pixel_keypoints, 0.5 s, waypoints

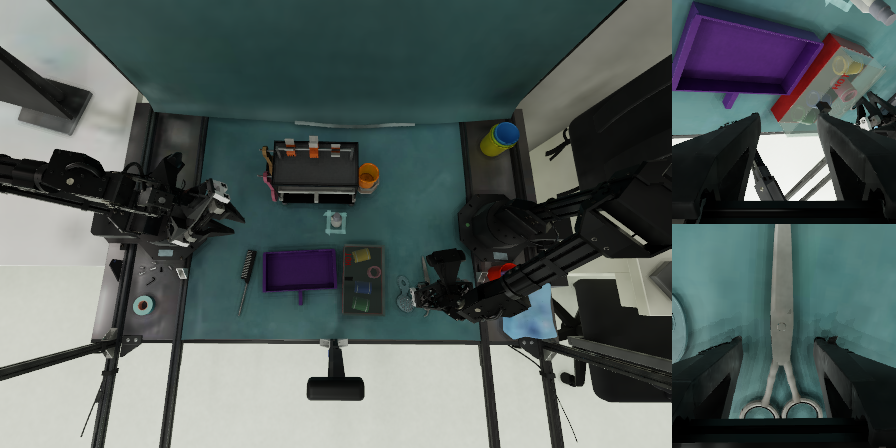R 267 179 751, -5 0 100, 99 -15 5, 41. L -224 2 571, 57 26 78, 72 -61 -32, 34. Camera 783, 1 -21 -98

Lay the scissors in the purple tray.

R612610502583594502602590501 L341476500406489498390513502
